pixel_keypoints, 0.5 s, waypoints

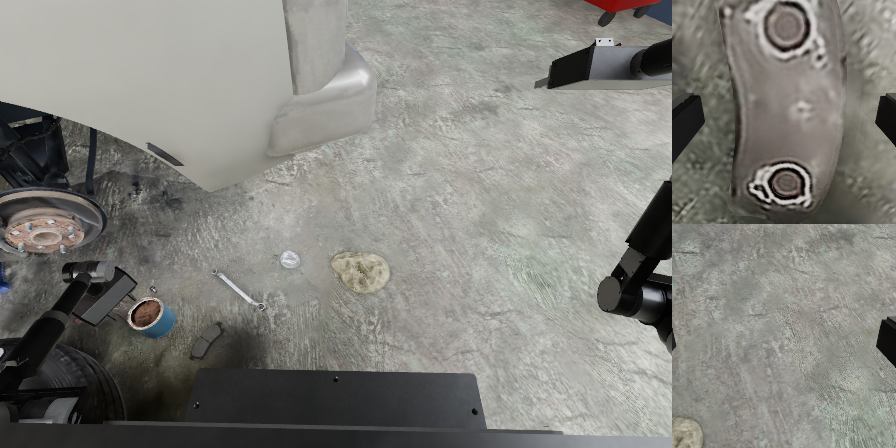R 429 -263 600, 2 -25 97, 100 1 -1, 82. L -673 268 1011, -14 52 84, 48 -71 52, 71. Base. Camera 1003, 0 -58 -81

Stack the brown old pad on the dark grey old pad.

R780271500699292500754292500 L272608505302607507277647502 B500500500
